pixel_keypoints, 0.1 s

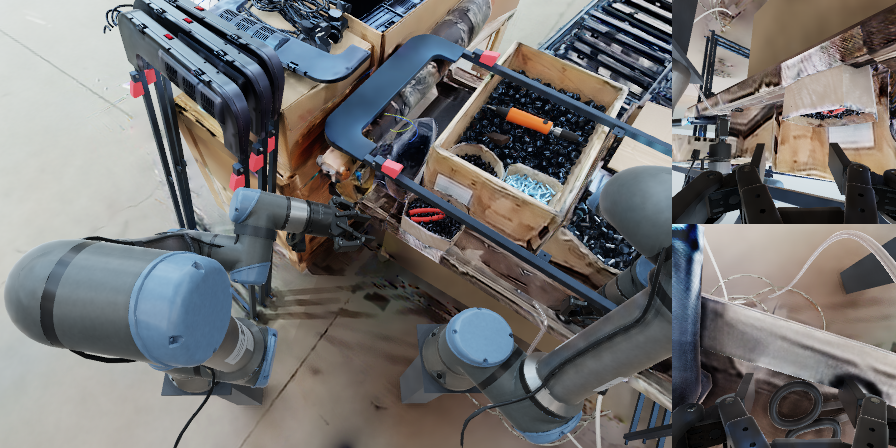R 604 250 995, -2 56 83, -94 -29 17, 67. L 76 12 953, 88 17 45, -11 -84 54, 53. Camera 1016, -1 -49 -87

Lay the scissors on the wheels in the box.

R769622505761660503722641505 L487495500529491498534525502
